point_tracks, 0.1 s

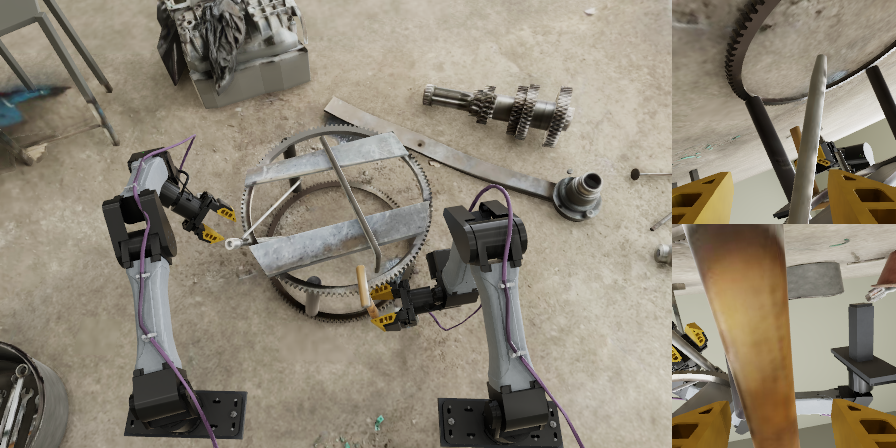R 87 192 1056, -96 21 16, 10 86 -50, 47. L -268 8 1136, 74 48 47, 56 -82 -4, 45. Camera 1205, -2 -43 -90
0: (427.4, 299.3, 1.037)
1: (372.5, 295.2, 1.073)
2: (376.8, 323.4, 1.040)
10: (181.7, 202.5, 1.080)
11: (233.2, 216.5, 1.135)
12: (218.4, 238.4, 1.137)

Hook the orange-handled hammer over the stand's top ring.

0: (438.4, 301.4, 1.029)
1: (383.0, 292.9, 1.066)
2: (385.7, 322.0, 1.033)
10: (181.8, 202.5, 1.080)
11: (233.3, 216.5, 1.135)
12: (218.4, 238.6, 1.137)
